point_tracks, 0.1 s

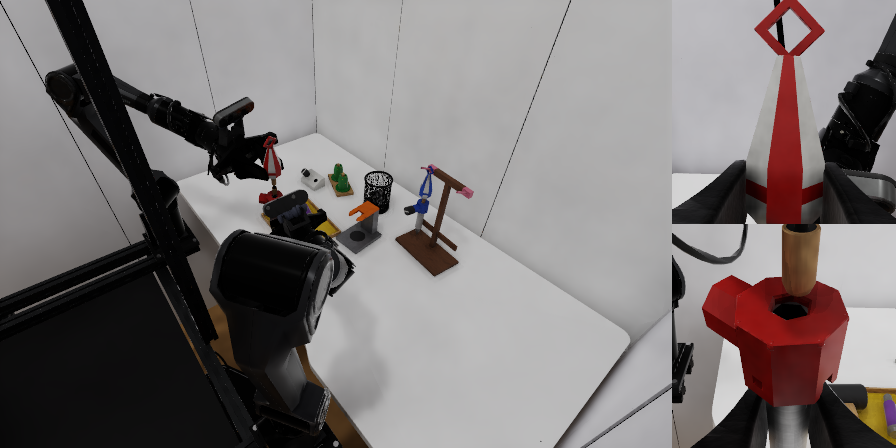R -121 -22 728, -53 -46 71, 84 -42 36, 18. L -117 -100 633, 75 43 -51, -66 59 -47, 30. Camera 696, 0 -75 -67
0: (304.5, 241.9, 0.643)
1: (268.8, 216.8, 0.721)
2: (285.2, 209.4, 0.735)
10: (229.9, 146.1, 0.694)
11: (259.6, 175.0, 0.621)
12: (280.3, 160.7, 0.645)

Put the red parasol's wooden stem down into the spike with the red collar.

0: (304.5, 242.0, 0.643)
1: (272.7, 215.1, 0.725)
2: (281.4, 211.1, 0.732)
10: (230.6, 148.0, 0.697)
11: (266.3, 173.3, 0.632)
12: (274.6, 167.5, 0.641)
